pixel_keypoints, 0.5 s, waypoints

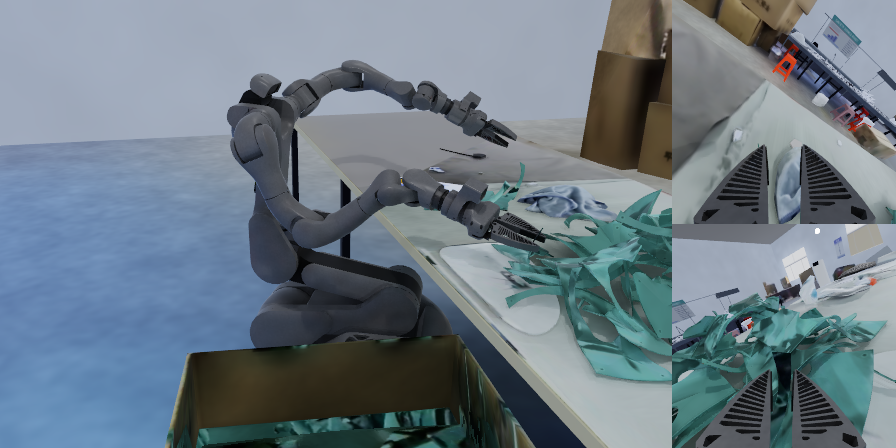R 471 42 1391, 79 41 -45, -61 57 -55, 27. L 601 -292 2059, 89 44 13, 28 -30 -91, 44. Base. Camera 619, 0 -94 -34

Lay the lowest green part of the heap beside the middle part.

R653495500702520498695535502 L642351500677368498665382502
